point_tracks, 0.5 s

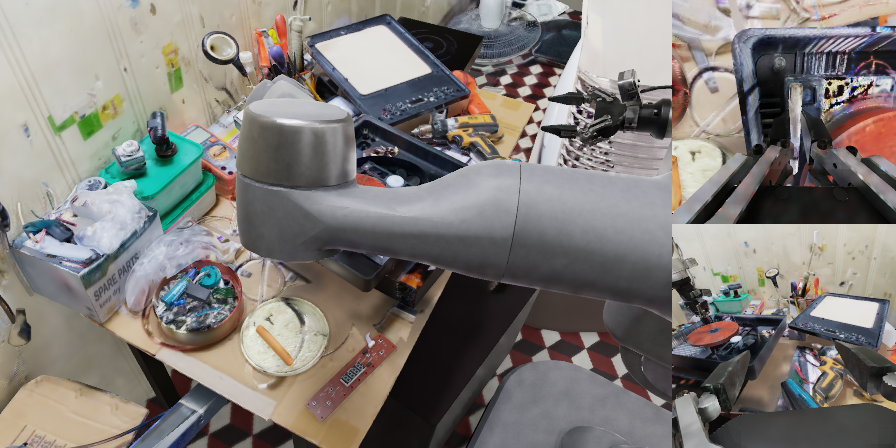R 386 -202 1002, -90 -13 41, 37 -72 59, 88. L -83 -5 1014, -3 50 86, 67 -63 39, 12. Camera 833, 0 -67 -74
0: (619.9, 117.0, 0.952)
1: (542.3, 131.7, 0.970)
2: (551.0, 96.5, 1.034)
10: (287.7, 184.6, 0.910)
11: (297.1, 215.8, 1.020)
12: (284.9, 226.8, 1.007)

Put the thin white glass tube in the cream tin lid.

0: (620.0, 116.8, 0.952)
1: (542.4, 131.7, 0.970)
2: (551.0, 96.4, 1.034)
10: (283.7, 165.6, 0.871)
11: (291.4, 202.2, 0.979)
12: (283.5, 209.2, 0.971)
